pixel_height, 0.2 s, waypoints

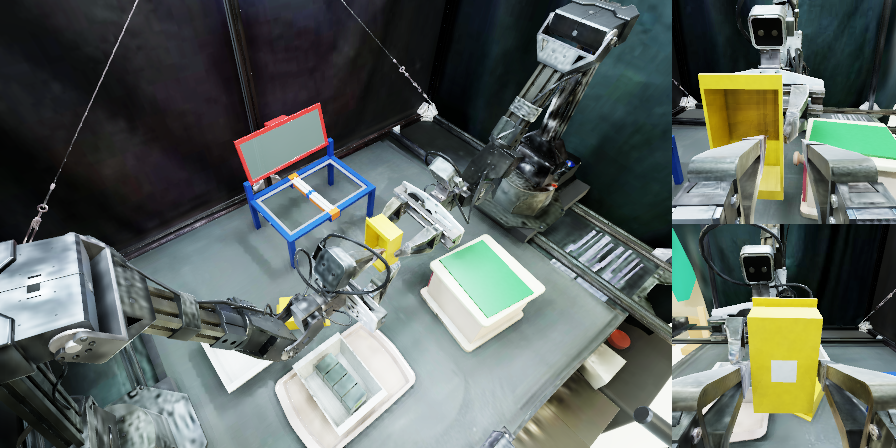R 88 499 388, -81 1 -59, -59 0 81, 54. L 79 504 344, 77 0 64, 64 -1 -77, 27. Camera 681, 0 76 65, 100 0 0

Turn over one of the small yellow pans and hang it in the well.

R387241182500500500459 L384260181500499498499
